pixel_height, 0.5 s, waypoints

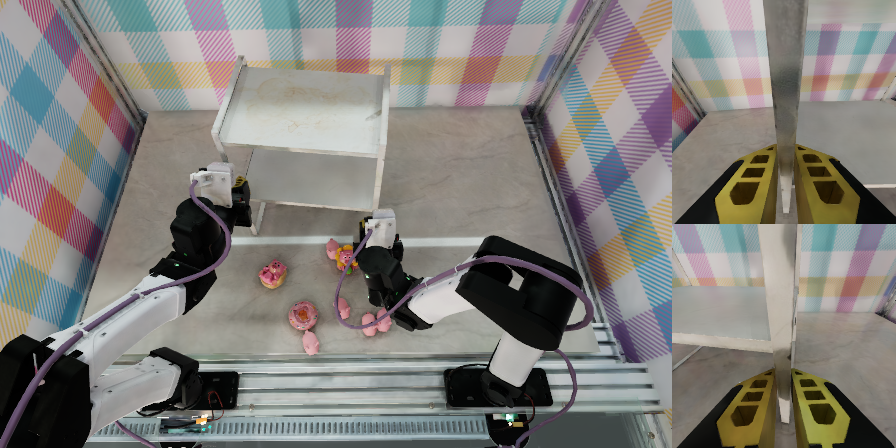R 71 740 432, -5 18 98, 100 -2 5, 12. L -209 639 466, 12 19 98, 99 -1 -12, 12. Camera 854, -1 87 50, 100 1 0

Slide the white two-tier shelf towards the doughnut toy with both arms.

R345217114499489500495 L204188214499492501494
